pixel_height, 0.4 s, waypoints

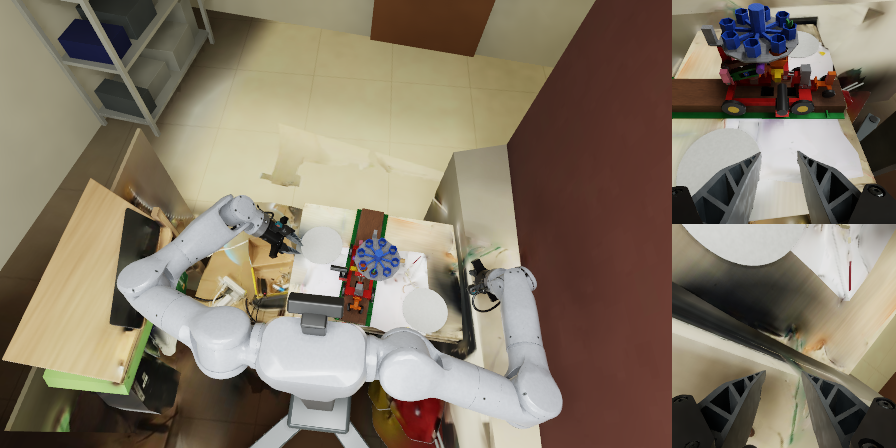R 486 1230 467, -9 89 44, -46 -43 78, 28. L -100 1164 537, 70 70 -13, -19 0 -98, 28. Camera 1355, 2 88 48, 100 -2 0

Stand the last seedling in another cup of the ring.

R497278106507477450501 L298249191500500500501
